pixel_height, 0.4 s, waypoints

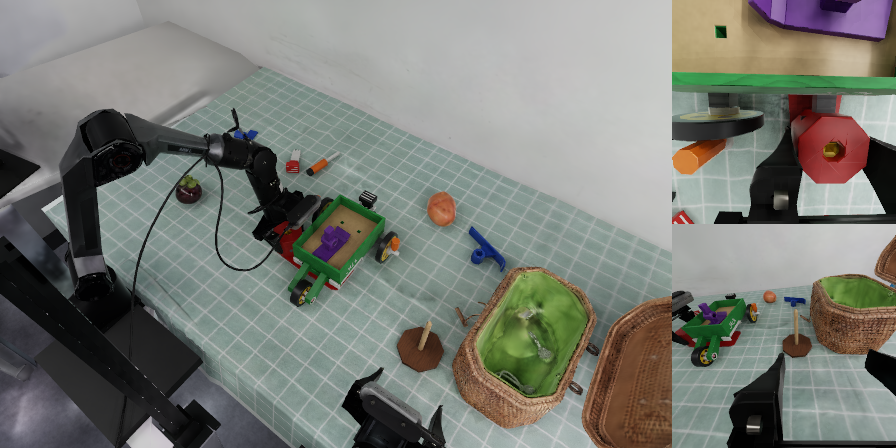R 104 703 215, 48 40 78, 83 7 -55, 99. L -111 794 587, 21 97 -14, -58 1 -81, 66. Camera 826, 0 79 62, 100 1 0

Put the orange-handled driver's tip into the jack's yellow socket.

L287234044500500500511
